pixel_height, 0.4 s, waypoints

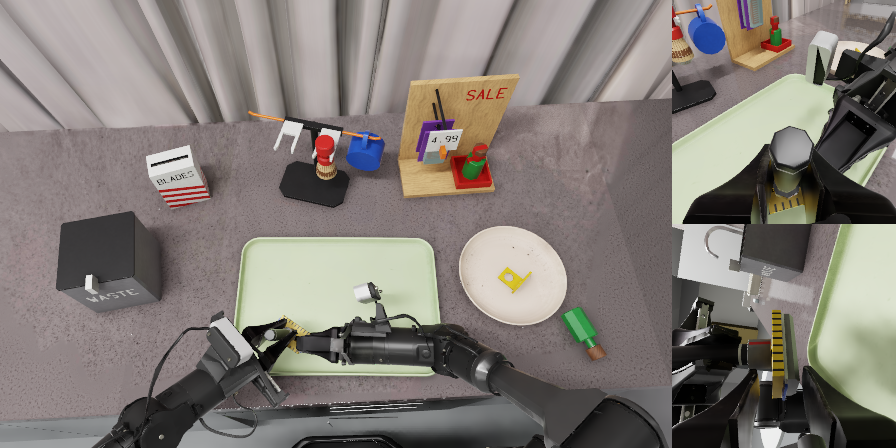R -61 756 177, -98 19 9, 21 95 23, 30. L -94 717 181, 67 38 63, 66 6 -75, 17. Camera 848, -2 89 46, 100 2 0

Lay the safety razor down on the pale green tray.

R337342097500498500502 L285332131500499499490
